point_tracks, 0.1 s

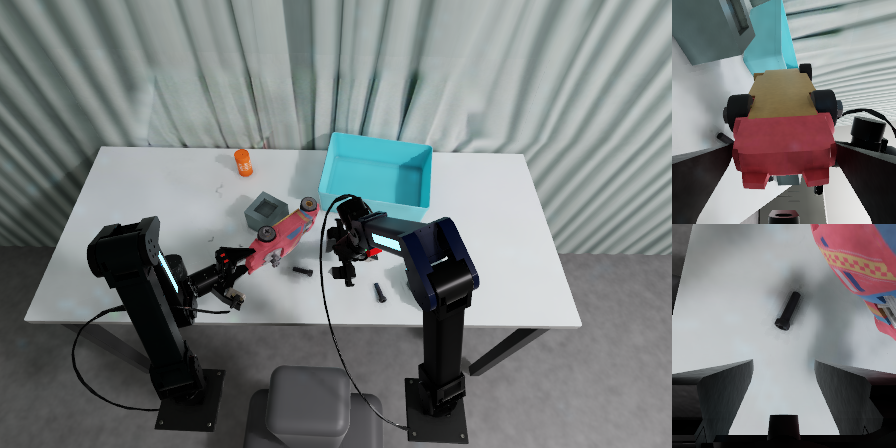R -16 96 1014, -45 38 81, -13 -92 36, 53. L -215 87 966, 79 -39 47, 26 -48 -84, 91. Camera 1003, 2 -54 -84
0: (351.9, 245.5, 0.917)
1: (331.5, 274.8, 1.001)
2: (327.9, 247.7, 1.028)
10: (202.1, 281.8, 0.910)
11: (250.4, 249.9, 0.919)
12: (246.9, 268.1, 1.013)

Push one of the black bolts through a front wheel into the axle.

0: (342.4, 263.1, 0.947)
1: (313.1, 286.1, 1.021)
2: (321.8, 262.0, 1.060)
10: (201.4, 281.5, 0.909)
11: (248.8, 252.7, 0.936)
12: (246.6, 264.7, 0.997)
